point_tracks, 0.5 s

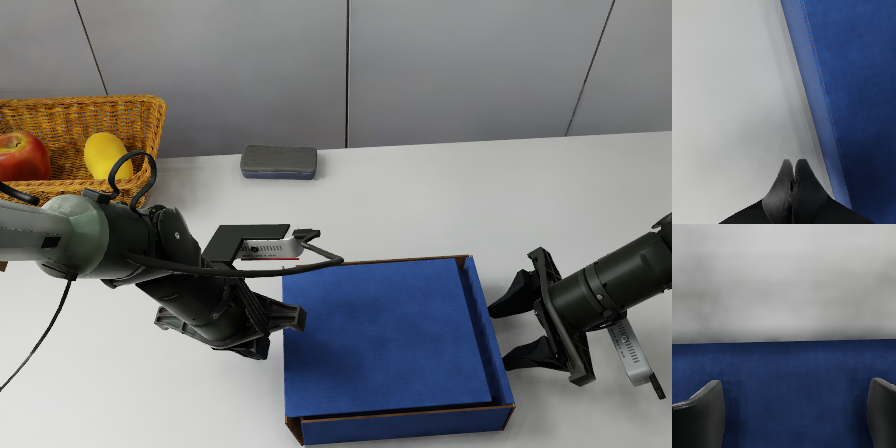R 197 133 704, -67 52 53, 5 75 -66, 63. L -84 131 678, 32 52 79, 94 -4 -35, 0. Camera 652, 0 -66 -75
0: (600.4, 291.3, 0.640)
1: (498.7, 309.2, 0.731)
2: (515.8, 372.3, 0.676)
10: (208.5, 296.1, 0.583)
11: (268.7, 342.7, 0.674)
12: (252.6, 342.2, 0.681)

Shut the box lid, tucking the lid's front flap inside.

0: (600.3, 291.4, 0.640)
1: (498.4, 309.0, 0.732)
2: (515.8, 372.8, 0.676)
10: (232.5, 294.6, 0.583)
11: (290.3, 340.8, 0.675)
12: (274.0, 340.3, 0.682)
